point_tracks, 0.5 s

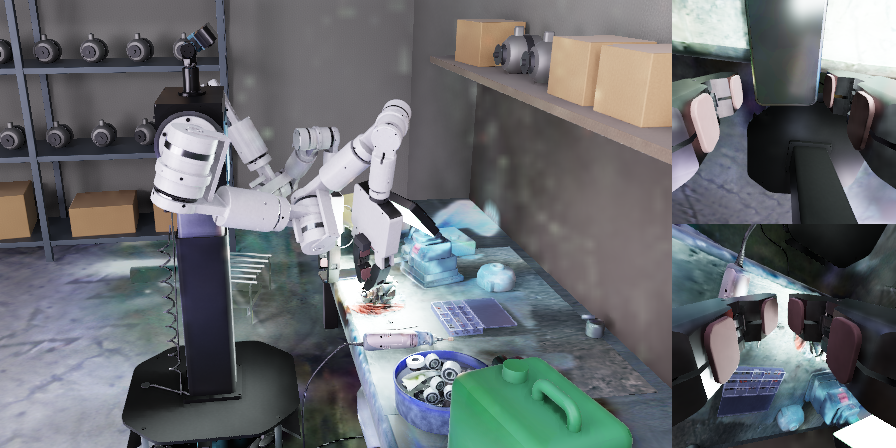R 82 153 1737, -6 76 65, -46 -60 65, 23. L -26 157 2181, -4 94 34, 24 34 -91, 101. Camera 914, 0 -94 -34
0: (372.2, 249.1, 1.659)
1: (371.8, 288.5, 1.723)
2: (363.7, 277.7, 1.751)
10: (329.4, 237.9, 2.141)
11: (332.4, 280.0, 2.126)
12: (324.0, 264.9, 2.237)

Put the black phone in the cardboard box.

0: (372.3, 249.1, 1.659)
1: (371.8, 288.5, 1.723)
2: (363.7, 277.7, 1.751)
10: (329.2, 238.7, 2.141)
11: (332.2, 280.8, 2.126)
12: (323.9, 265.8, 2.236)
